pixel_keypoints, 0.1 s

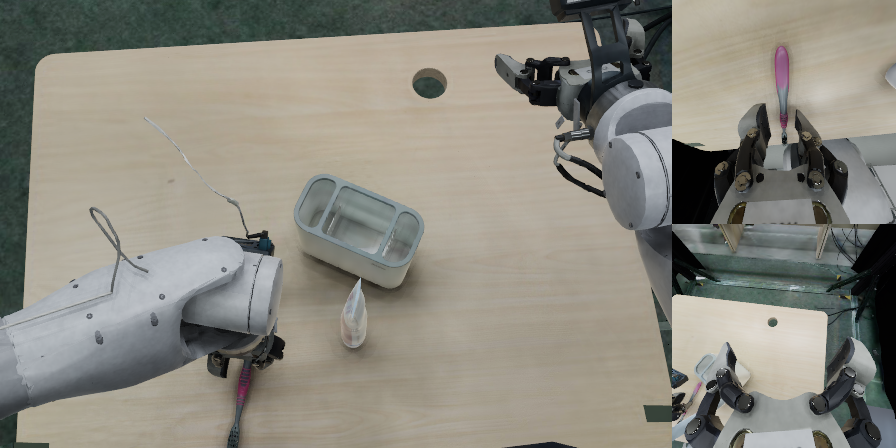R 226 -180 870, -19 -58 79, 98 -19 9, 126. L -110 164 1037, -2 41 91, 99 13 -4, 34. Camera 1057, 0 -34 -94

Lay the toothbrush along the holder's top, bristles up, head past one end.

L404659505431707505391699505
